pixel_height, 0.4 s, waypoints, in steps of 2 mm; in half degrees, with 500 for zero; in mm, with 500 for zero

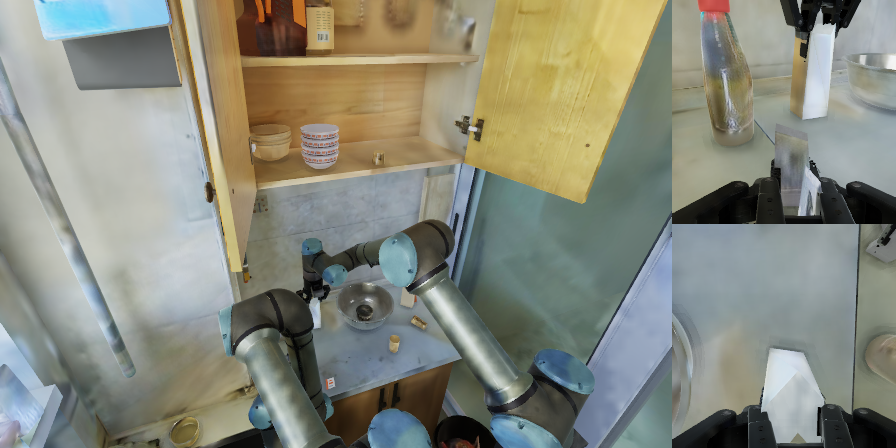R -92 937 1003, -3 99 10, -95 0 -31, 34. L -163 1018 818, 15 36 92, 99 -1 -16, 23. Camera 1055, 0 49 87, 100 0 0

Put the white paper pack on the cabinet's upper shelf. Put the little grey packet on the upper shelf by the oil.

R313289100500500500466 L291341060500500500477
